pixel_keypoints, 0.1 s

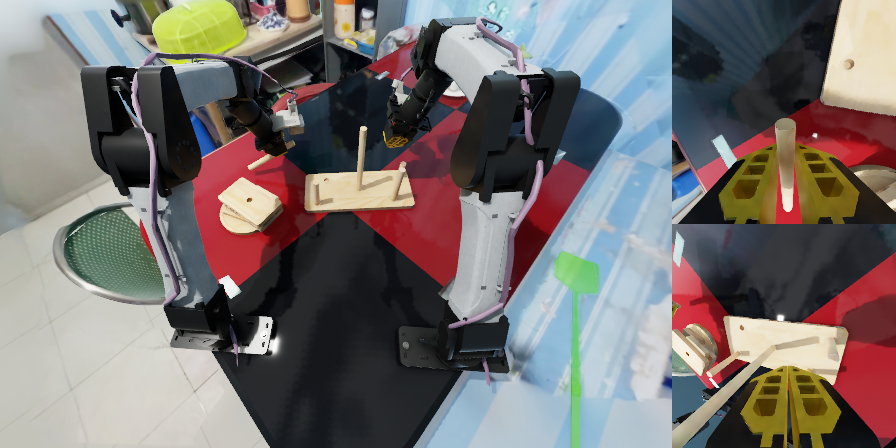R 139 -207 611, -33 43 84, 94 10 32, 0. L -151 -216 681, 35 27 90, 24 90 -36, 14. Camera 552, -3 -52 -85

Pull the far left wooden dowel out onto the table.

R583324513551383509558385509 L425360549443411543442404538
